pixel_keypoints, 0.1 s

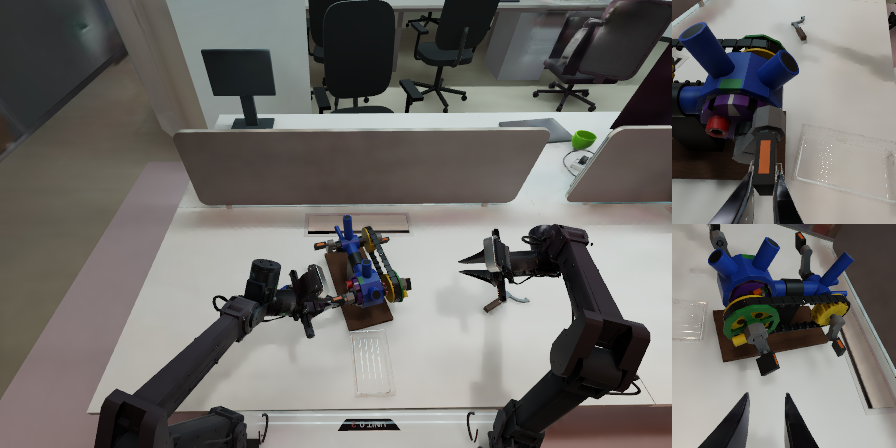R 315 106 791, -86 13 50, 10 -91 40, 21. L -8 189 780, 84 12 54, 31 71 -63, 11. Camera 890, 0 -67 -74

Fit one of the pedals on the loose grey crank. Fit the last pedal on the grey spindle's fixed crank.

R683559500628579498627550502 L453626502500632504497620496
